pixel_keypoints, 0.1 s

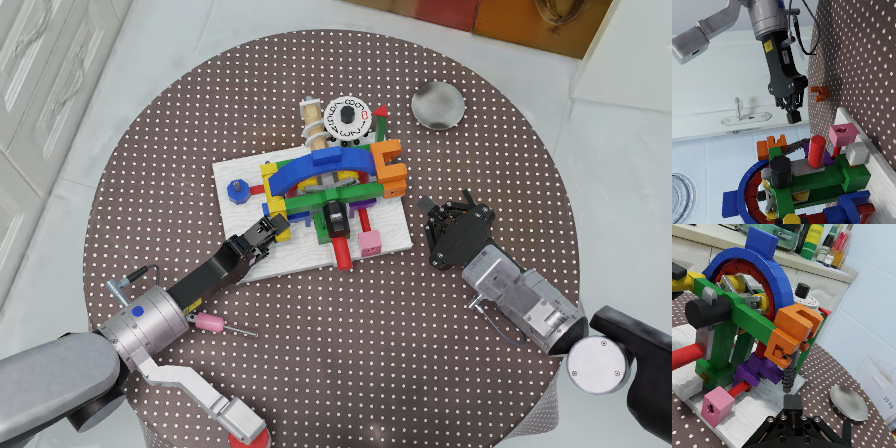R 104 -20 1057, -65 -66 37, 67 -73 -12, 0. L -66 7 1003, 75 -57 33, -15 34 93, 16. Camera 1075, 0 -32 -95

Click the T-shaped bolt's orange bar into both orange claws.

R632614505565490496580477499 L351610500439514493440505507
